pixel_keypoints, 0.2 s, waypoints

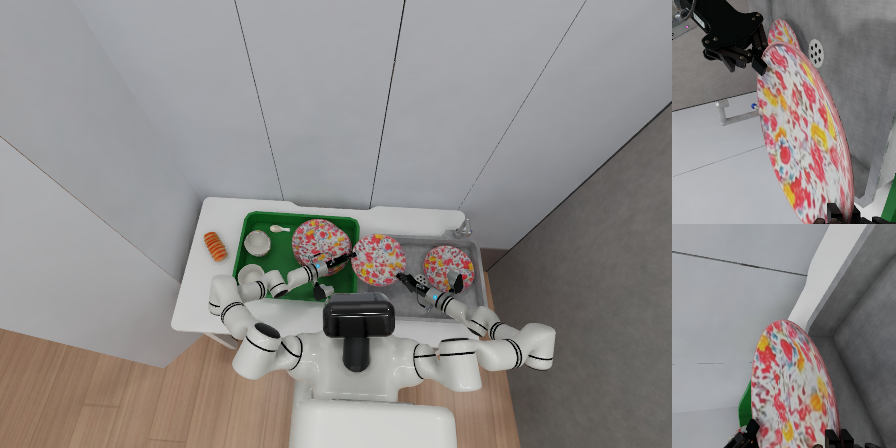R 235 196 1338, -67 -37 65, 33 63 70, 3. L 64 120 1370, 81 -27 52, -41 36 84, 7. Camera 1435, 0 -46 -89

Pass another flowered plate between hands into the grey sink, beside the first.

R589602500562577503563580497 L489564495512550501517546490
